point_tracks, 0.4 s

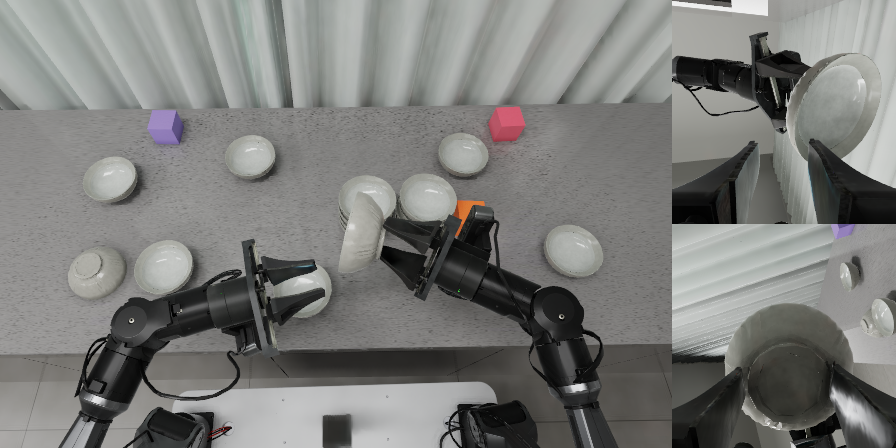R 74 21 581, -88 -41 26, -9 67 74, 57. L -30 74 543, 96 -25 12, -27 -83 48, 33. Camera 850, 0 -44 -90
0: (470.8, 276.8, 0.549)
1: (393.8, 220.9, 0.552)
2: (383.8, 256.0, 0.609)
10: (221.7, 305.3, 0.528)
11: (308.0, 263.0, 0.556)
12: (317.9, 299.1, 0.531)

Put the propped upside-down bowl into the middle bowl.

0: (470.8, 276.8, 0.549)
1: (391.0, 230.8, 0.567)
2: (386.2, 247.4, 0.594)
10: (251.5, 294.1, 0.534)
11: (334.9, 253.5, 0.566)
12: (346.3, 288.3, 0.542)
